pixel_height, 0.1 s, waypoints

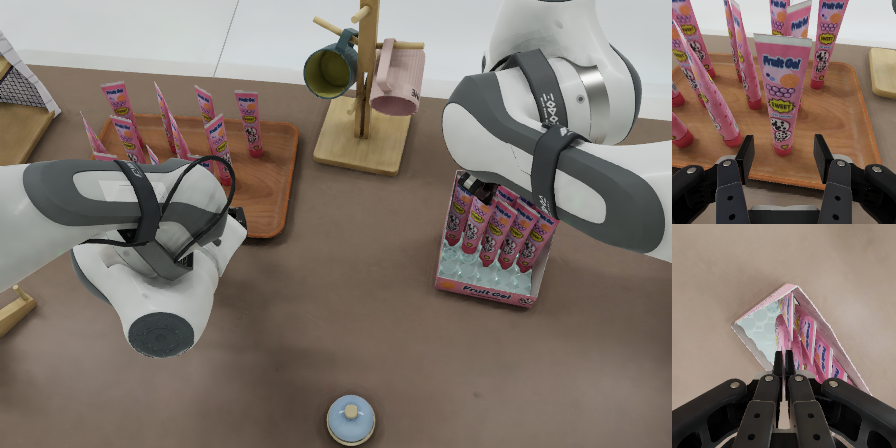R 208 679 523, 1 100 4, 74 -3 67, 5. L -209 772 571, -5 50 87, 100 0 6, 57. Camera 851, -1 82 57, 100 1 0

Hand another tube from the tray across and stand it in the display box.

R486196170500501500495 L208203075500500500501
